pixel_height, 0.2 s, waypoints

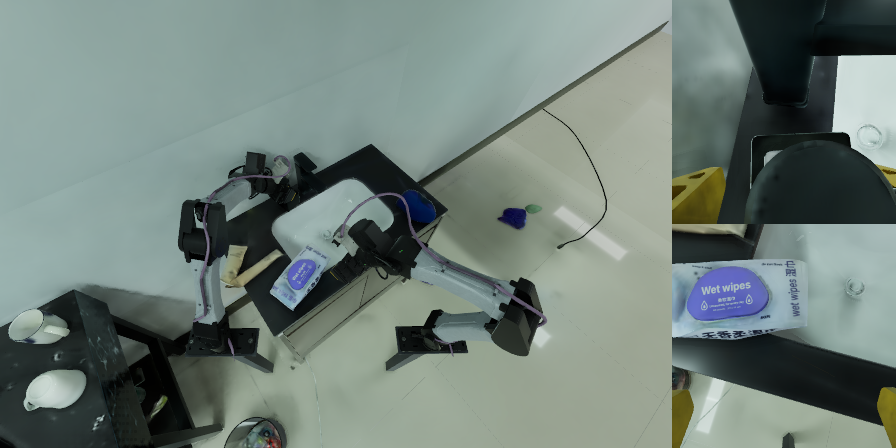R 39 763 367, -48 80 37, 60 -1 80, 94. L -187 851 697, 46 73 51, 73 1 -68, 71. Camera 943, 1 85 53, 100 -1 0

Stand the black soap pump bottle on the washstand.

R347257180500500500500 L285191081496498501499
